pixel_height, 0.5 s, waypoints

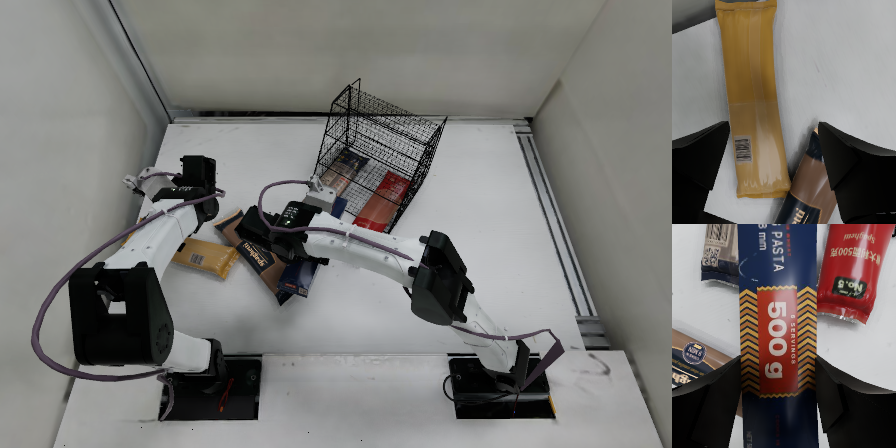R -54 750 381, 19 76 62, 94 4 -34, 62. L -358 740 428, -69 66 32, 39 -3 92, 87. Camera 854, 0 87 50, 100 0 0

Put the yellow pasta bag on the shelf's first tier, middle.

R322245093496508492460 L172230117495489502501
